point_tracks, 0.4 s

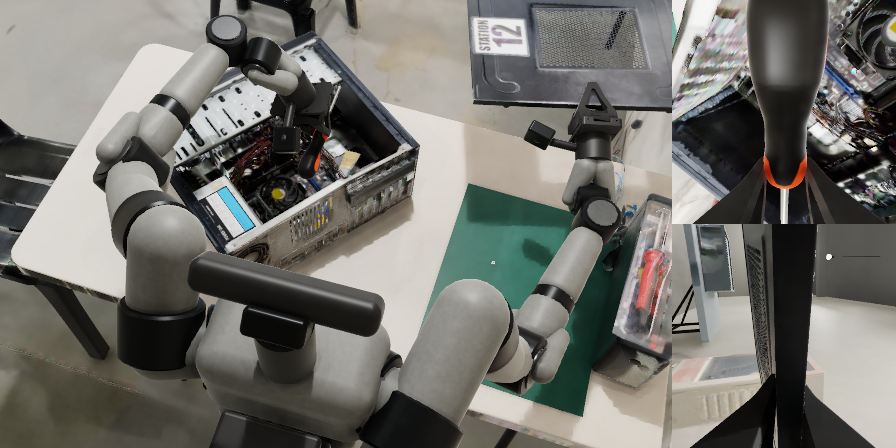R 431 -226 1249, 8 -94 32, -2 -32 -95, 11. L -29 -168 1321, 35 50 79, -91 -3 42, 25. Camera 1242, 0 -51 -86
0: (593.3, 155.4, 1.211)
1: (588.5, 94.8, 1.264)
2: (594.1, 85.7, 1.234)
10: (293.4, 86.5, 1.226)
11: (308.7, 130.4, 1.331)
12: (331.4, 129.8, 1.312)

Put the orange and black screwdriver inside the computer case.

0: (593.4, 155.5, 1.211)
1: (589.6, 93.3, 1.258)
2: (593.1, 87.5, 1.240)
10: (301.6, 126.6, 1.308)
11: (321.6, 166.0, 1.405)
12: (331.1, 165.8, 1.397)
